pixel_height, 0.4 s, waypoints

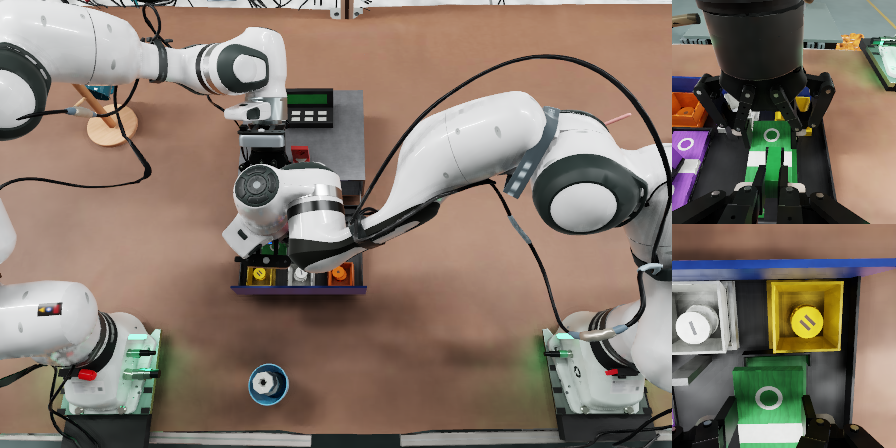R -149 960 321, -6 100 7, -100 -6 1, 54. L -158 906 401, -3 61 -79, -100 -4 1, 13. Camera 1033, -1 93 36, 100 1 0

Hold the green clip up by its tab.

R272244062502500503460 L269202125495499496487
